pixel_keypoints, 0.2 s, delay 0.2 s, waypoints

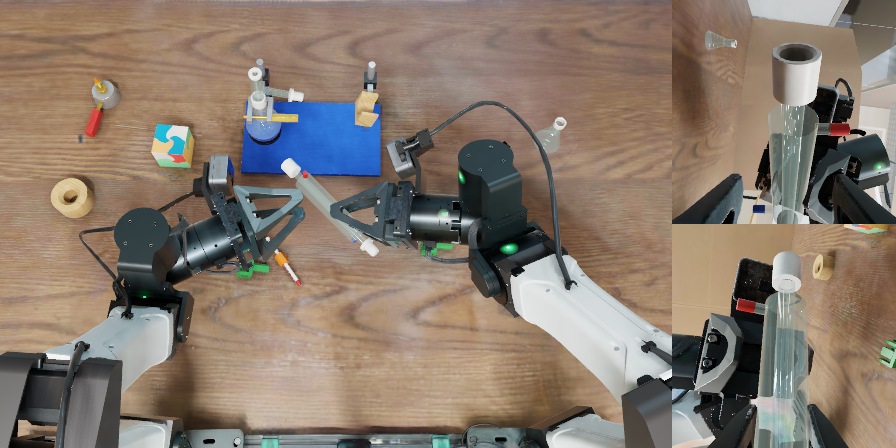R 8 -13 739, -96 -6 28, 26 18 95, 24. L -51 -21 747, 90 -40 18, -1 -43 -90, 44. Camera 906, 1 -32 -95

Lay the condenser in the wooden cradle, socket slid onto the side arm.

R605494500505483517509487486 L377524502466447504469482503
